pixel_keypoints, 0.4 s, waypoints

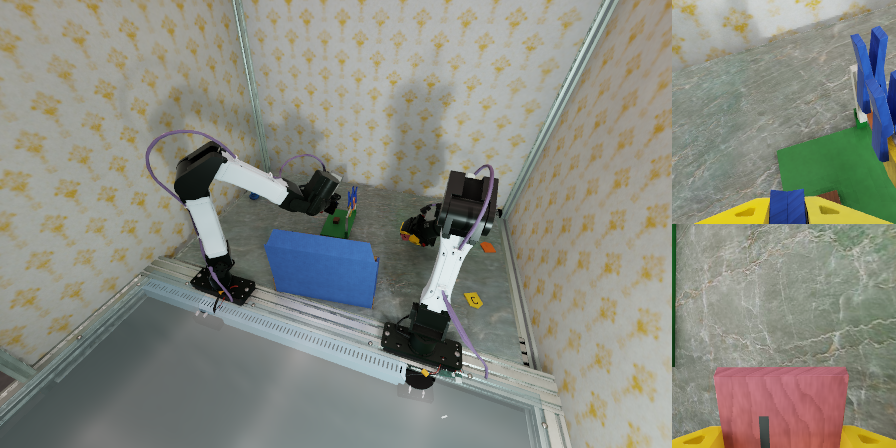R 255 37 968, -54 20 82, 73 60 33, 39. L -21 -101 954, 26 -27 93, 89 43 -13, 11. Camera 710, 0 -77 -64

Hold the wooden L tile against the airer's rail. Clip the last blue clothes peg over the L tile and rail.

R583495536549497505556500521 L503465491515444480509444481
